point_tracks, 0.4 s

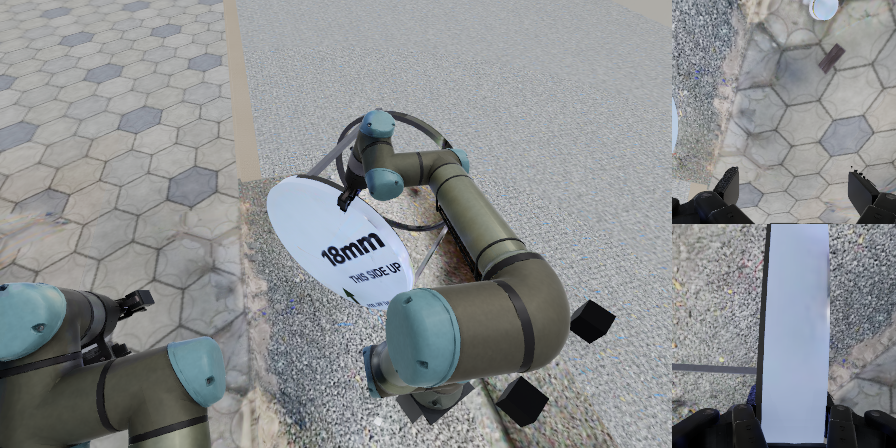R 36 -62 1004, -19 51 84, -54 65 -53, 47. L -408 174 625, -27 25 93, -84 41 -36, 88. Camera 1321, 0 -63 -77
0: (358.0, 177.9, 0.904)
1: (353.9, 196.4, 1.022)
2: (342.1, 210.2, 0.987)
10: (90.1, 318.3, 0.514)
11: (84.0, 333.3, 0.605)
12: (146.2, 303.5, 0.644)

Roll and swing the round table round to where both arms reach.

0: (356.1, 177.2, 0.906)
1: (348.7, 199.8, 1.014)
2: (344.1, 205.2, 1.000)
